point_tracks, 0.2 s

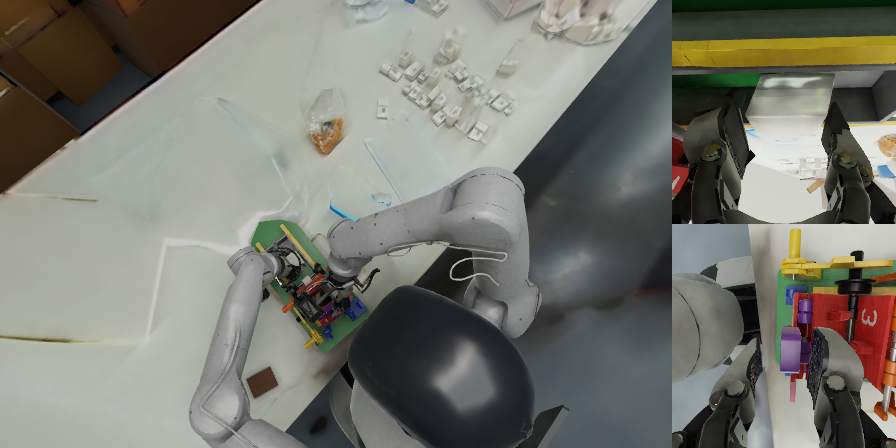R -16 224 950, -21 76 62, -62 -59 51, 35. L -135 119 1124, 31 2 95, -63 -74 23, 53. Camera 1186, 0 -30 -95
0: (339.9, 278.7, 0.876)
1: (336.6, 316.3, 0.936)
2: (323.7, 301.5, 0.964)
10: (274.7, 265.2, 1.010)
11: (285.9, 253.0, 1.132)
12: (300.0, 270.9, 1.116)

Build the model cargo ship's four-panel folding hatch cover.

0: (339.9, 278.8, 0.875)
1: (336.7, 316.5, 0.935)
2: (323.6, 301.4, 0.964)
10: (275.6, 265.5, 1.017)
11: (290.7, 258.4, 1.134)
12: (297.0, 266.3, 1.127)
